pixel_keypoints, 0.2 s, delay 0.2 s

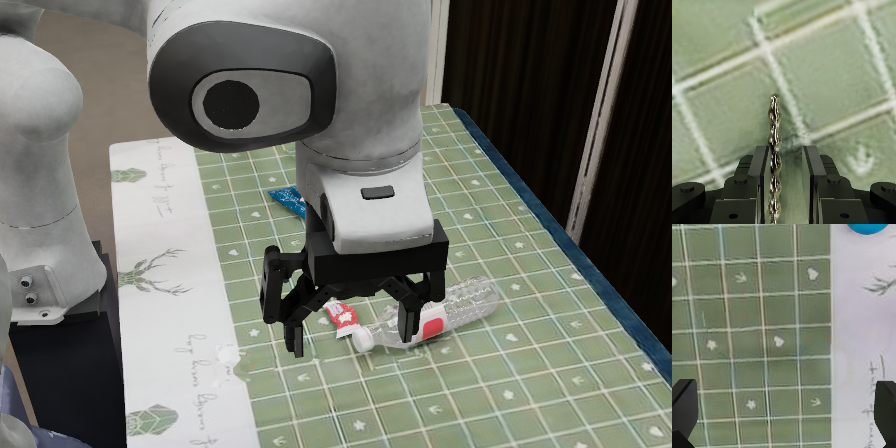R 13 96 667, -1 80 59, -98 11 -17, 85. L -181 -174 1521, -1 81 58, -15 57 -80, 17. Camera 775, 0 -81 -59

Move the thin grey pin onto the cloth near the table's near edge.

L401281506403375505409359507
